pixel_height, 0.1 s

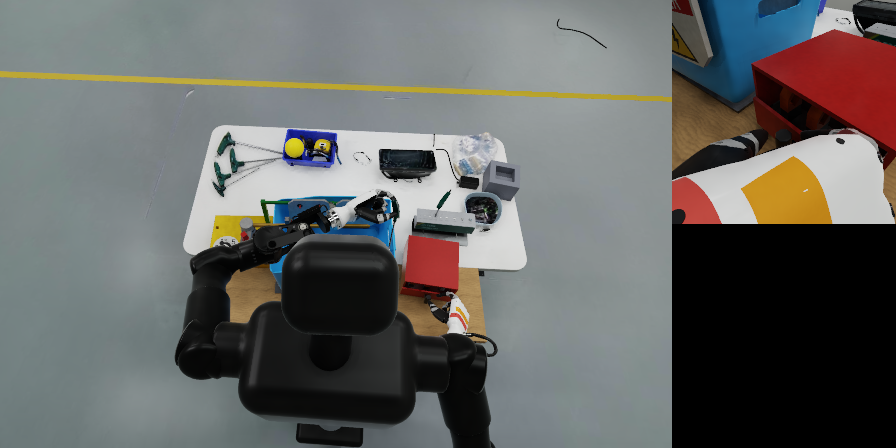R 316 1193 426, -58 32 75, 79 1 61, 27, tips -41 127 185, -44 176 203, -47 126 145, -65 132 133, -87 137 128. L 172 908 566, 92 -27 -29, 32 6 95, 17, tips 36 111 196, 39 165 208, 41 119 149, 61 124 139, 84 127 136. Camera 1284, 1 87 50, 100 -2 0

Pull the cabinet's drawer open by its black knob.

R434300083499502499508t500501500l500500500 L397210375500500500483t500500500i500500500
